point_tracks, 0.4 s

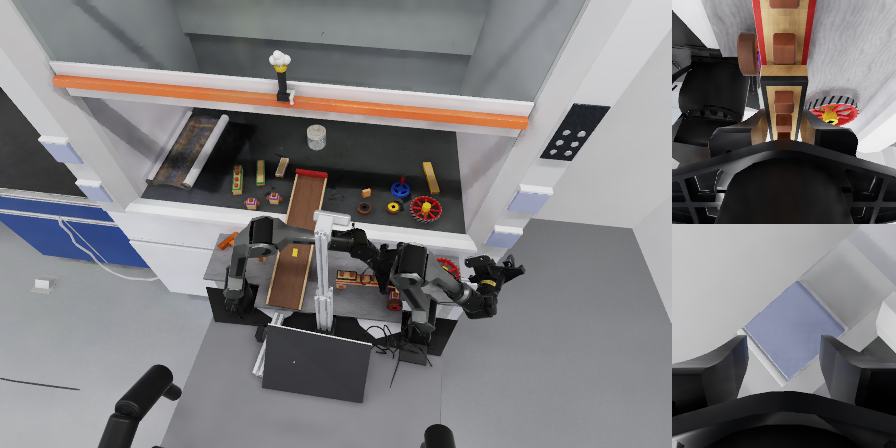R 507 114 1130, 56 -49 67, -64 27 72, 53. L 186 170 1153, 57 53 63, 9 -80 59, 31. Camera 1108, 1 -58 -82
0: (490.9, 284.7, 1.049)
1: (513.3, 258.8, 1.103)
2: (490.4, 263.7, 1.156)
10: (376.2, 260.6, 1.077)
11: (395.3, 271.3, 1.168)
12: (395.4, 285.9, 1.137)

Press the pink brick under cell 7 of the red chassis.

0: (490.9, 284.7, 1.049)
1: (513.4, 258.8, 1.103)
2: (490.3, 263.7, 1.156)
10: (374.5, 262.9, 1.076)
11: (392.9, 276.7, 1.162)
12: (392.9, 286.7, 1.141)
